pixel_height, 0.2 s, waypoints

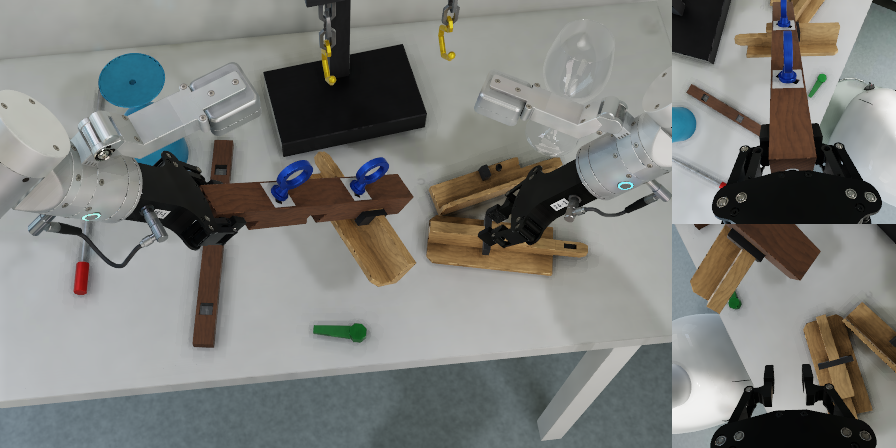R 172 892 452, -56 83 3, 35 19 92, 25. L -106 752 398, 48 82 31, 51 3 -86, 34. Camera 1040, 0 89 45, 100 0 0

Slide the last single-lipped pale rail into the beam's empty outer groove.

R497217139508484492501 L202206284500498499466
